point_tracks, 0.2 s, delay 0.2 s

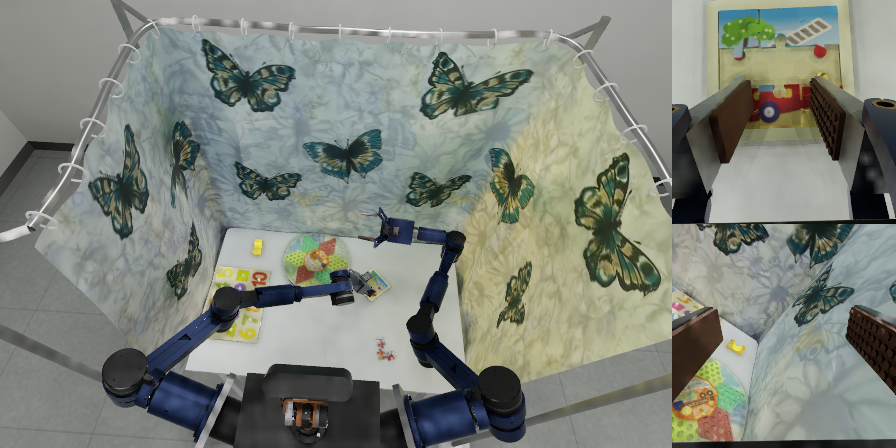R 83 4 1291, -99 -14 9, 13 -98 -12, 75. L 126 247 1489, 36 26 90, 61 66 -43, 38. Camera 1390, 2 -57 -82
0: (394.8, 230.2, 1.280)
1: (358.1, 238.8, 1.297)
2: (361.8, 211.7, 1.285)
10: (358.7, 282.6, 1.381)
11: (372.5, 291.5, 1.477)
12: (363.1, 280.8, 1.502)

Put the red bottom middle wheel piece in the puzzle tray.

0: (394.0, 230.7, 1.280)
1: (357.4, 239.4, 1.297)
2: (361.1, 212.2, 1.286)
10: (356.4, 279.4, 1.388)
11: (369.6, 287.8, 1.486)
12: (360.0, 277.0, 1.509)
